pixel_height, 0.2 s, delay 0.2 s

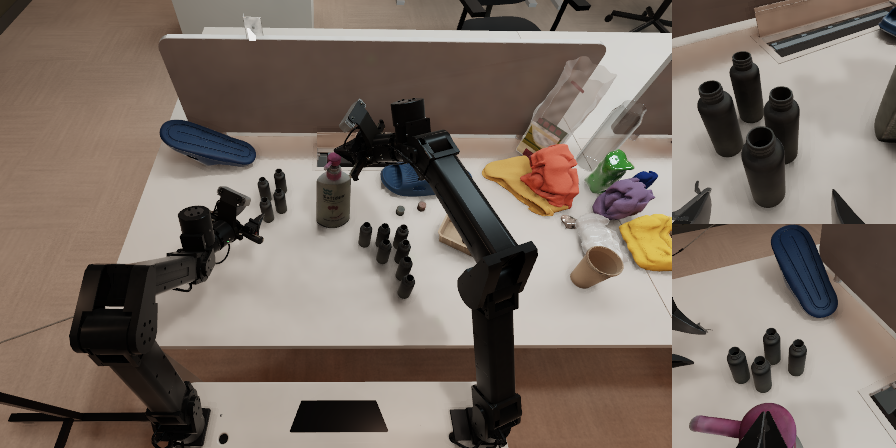R 17 585 599, -82 44 37, 41 0 91, 0. L -199 755 550, 46 35 81, 87 0 -49, 54. Camera 863, 1 82 57, 100 -2 0

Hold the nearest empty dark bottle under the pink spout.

R339151278500500500500 L251209109500501500501
